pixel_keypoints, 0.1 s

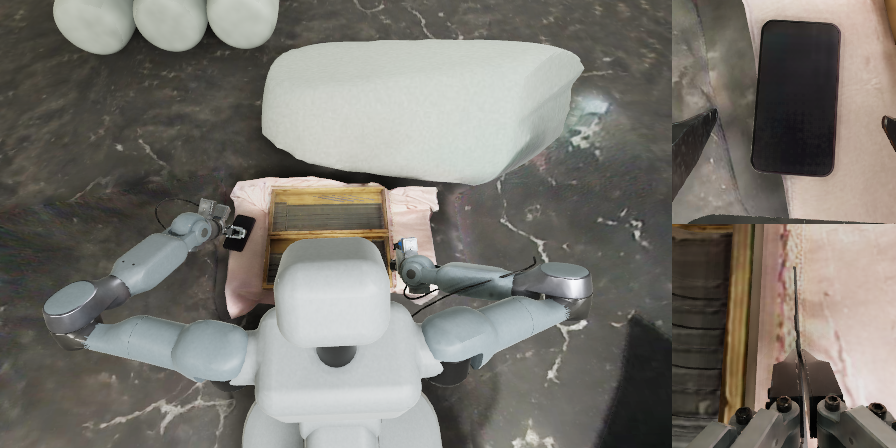R 217 131 1393, -3 0 100, 100 -8 3, 4. L -363 18 1399, 14 1 99, 97 20 -14, 101. Camera 1533, -2 -50 -87

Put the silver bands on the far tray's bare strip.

R569555482560551484564551484 L383508500
